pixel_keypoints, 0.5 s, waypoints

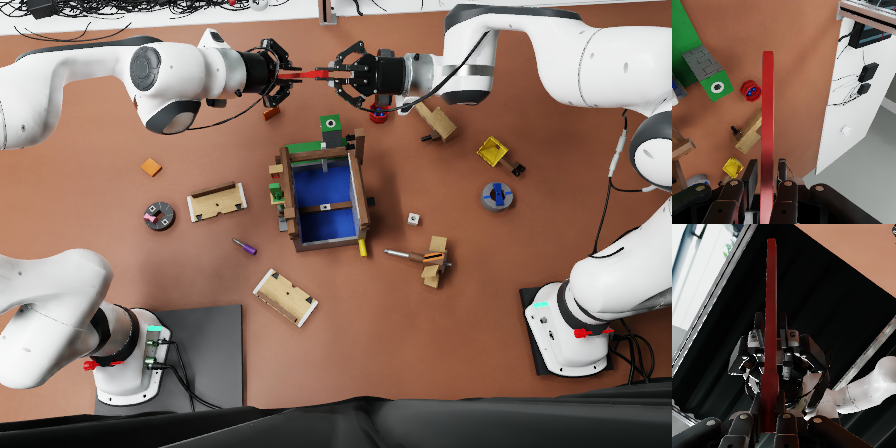R -30 -304 930, -99 1 -13, -2 97 25, 15. L -87 -320 984, 61 -22 76, 0 -96 -27, 21. Camera 1171, -1 -35 -94

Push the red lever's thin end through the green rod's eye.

R543279500485270502485284498 L389274437435263444436290443
